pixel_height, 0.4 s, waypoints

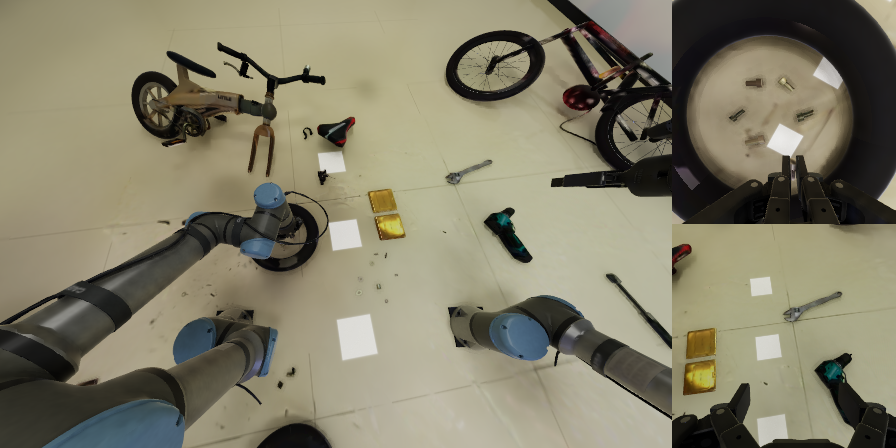R 600 386 272, 1 87 48, 100 -2 1, 87. L -165 744 246, 0 100 0, 79 0 61, 9. Camera 807, 3 93 37, 100 -3 0

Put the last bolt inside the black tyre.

R570183422500500500501 L291237022500501500491
